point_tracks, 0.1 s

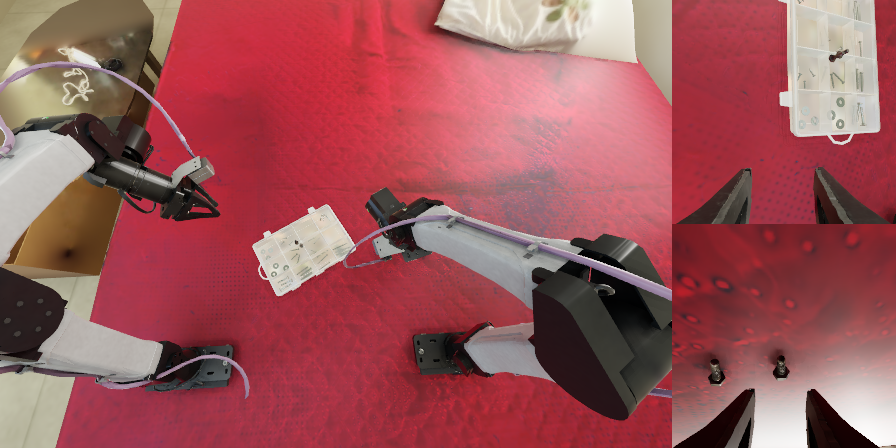R 214 41 619, 44 11 89, -30 -92 26, 27. L -280 -36 522, 61 33 72, 46 60 -66, 33. Camera 633, 0 -34 -94
0: (408.1, 236.8, 0.512)
1: (418.9, 247.6, 0.613)
2: (412.1, 231.3, 0.625)
10: (149.2, 184.2, 0.435)
11: (213.7, 214.9, 0.505)
12: (211.2, 201.9, 0.540)

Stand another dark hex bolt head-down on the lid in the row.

0: (404.1, 235.7, 0.530)
1: (416.6, 248.1, 0.628)
2: (409.8, 232.1, 0.642)
10: (149.1, 184.2, 0.435)
11: (213.6, 214.8, 0.505)
12: (211.1, 202.0, 0.539)
